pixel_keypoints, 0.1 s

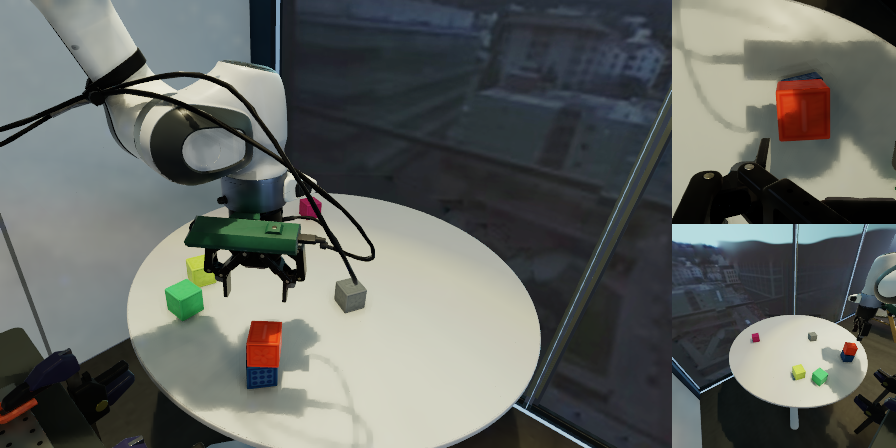R -126 116 610, -9 89 45, -100 -10 -1, 88. Camera 578, 8 -88 -47

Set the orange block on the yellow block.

R427534512460630521393627507
